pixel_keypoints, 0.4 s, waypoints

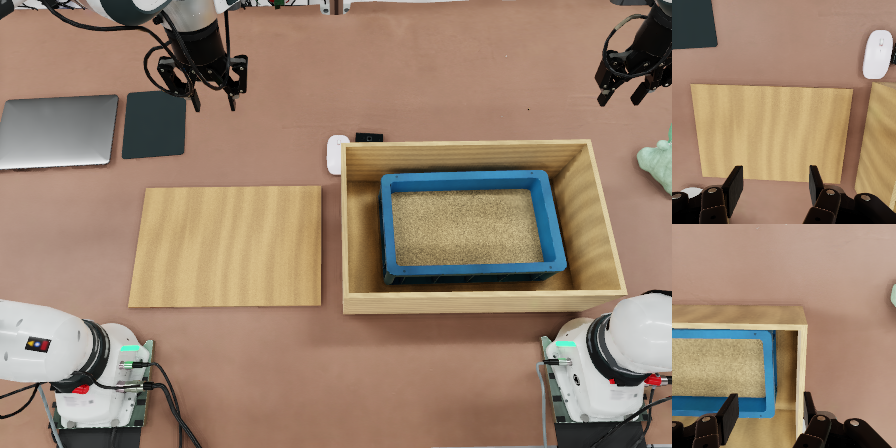R 507 -223 814, -2 53 85, 100 -3 4, 59. L -212 -208 798, -1 50 86, 100 -3 3, 59. Camera 1033, -1 -35 -94

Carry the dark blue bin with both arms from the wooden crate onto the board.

R797309539744385536781382532 L461314560487389548448390550
